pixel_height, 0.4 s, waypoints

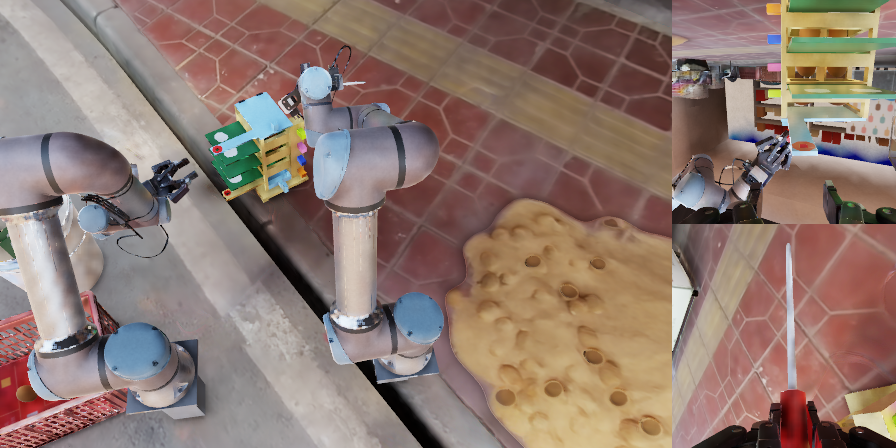R -28 1014 1101, -11 71 70, 17 71 -69, 22. L -358 1119 863, 80 -25 55, -56 0 83, 52. Camera 1546, 5 85 52, 100 -6 0

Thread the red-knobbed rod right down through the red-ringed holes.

R266063660501526560478 L189168427500500500499
